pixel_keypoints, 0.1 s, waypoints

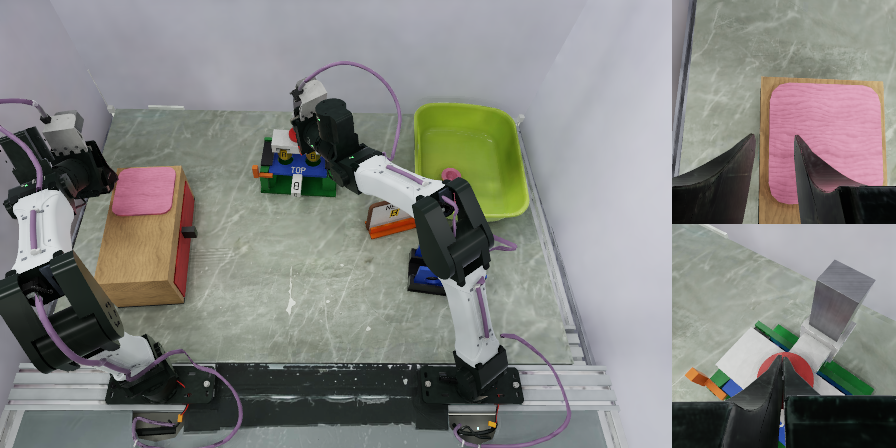R -90 -218 1014, -56 -57 60, 82 -48 32, 0. L -472 -97 920, 0 -41 91, 99 -13 -5, 31. Camera 946, 4 -51 -86

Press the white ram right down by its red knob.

R489394501457360501464355501 L240461499281427499261432499
